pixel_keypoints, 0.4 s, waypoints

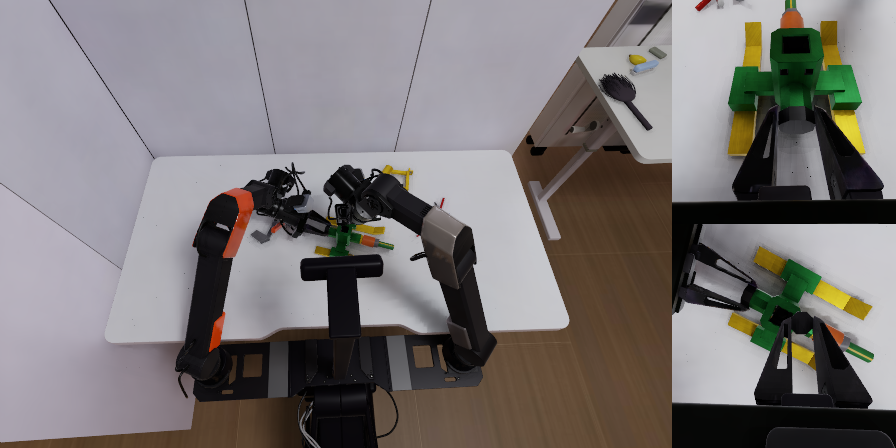R 44 -21 918, -12 8 99, 98 -13 13, 17. L -28 14 997, 89 39 22, -26 84 -47, 29. Camera 921, 1 -49 -87

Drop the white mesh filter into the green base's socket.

R515494515504501515512499512 L451482500488517502493499498
